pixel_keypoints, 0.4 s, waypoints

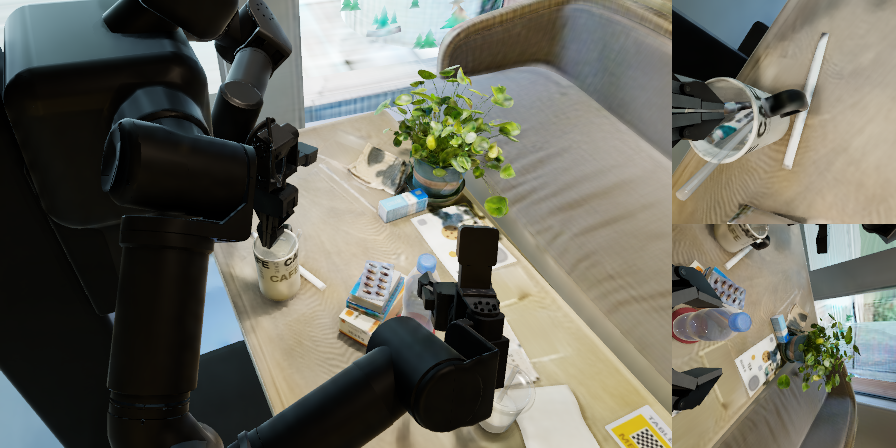R 175 88 822, 5 -25 97, 100 4 -4, 61. L -129 29 1056, -12 82 56, 88 35 -32, 3. Camera 899, 0 -72 -70

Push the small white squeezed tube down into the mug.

R629634500586584500642588500 L435389446448485443417465460
